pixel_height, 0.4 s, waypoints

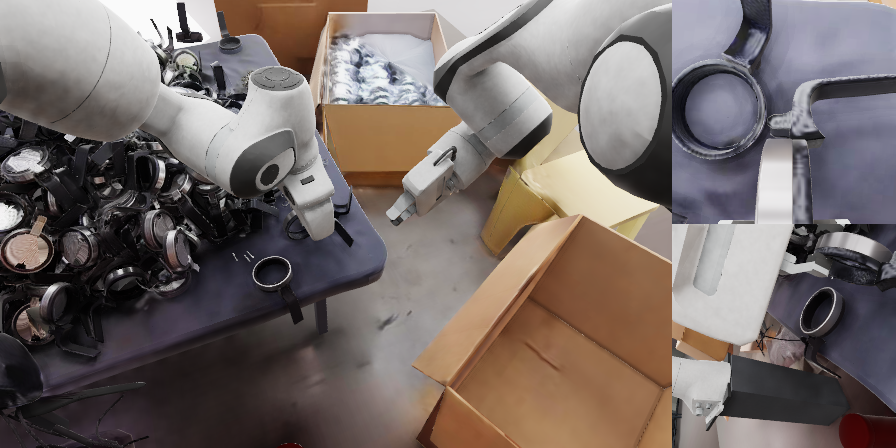R 94 553 458, -73 46 -50, 20 85 49, 45. L -70 601 508, 3 100 4, 48 2 -87, 19. Camera 696, -1 78 62, 100 1 0

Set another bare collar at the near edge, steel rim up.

R396216143500500500501 L302210126518535492493
